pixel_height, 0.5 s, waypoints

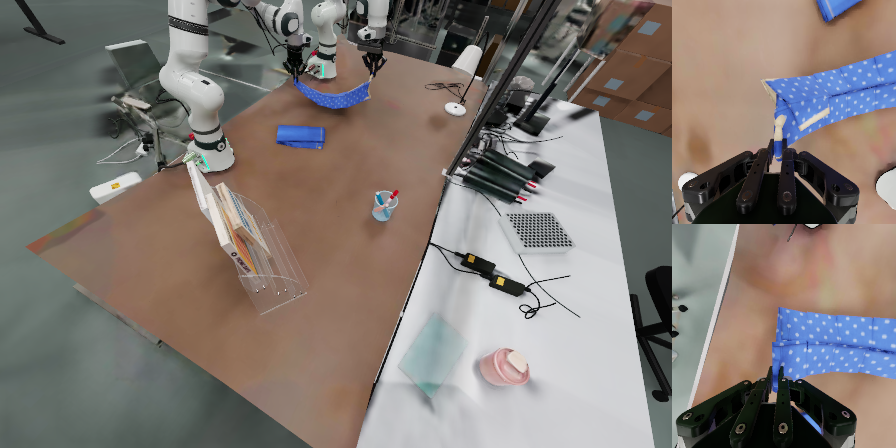R -159 714 1484, 1 100 -1, 99 -1 -12, 12. L 258 648 1481, 9 100 -1, -88 9 46, 12. Camera 869, 7 81 58, 100 -9 0

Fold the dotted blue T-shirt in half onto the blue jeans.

R290082185500503501488 L369066282501499501488
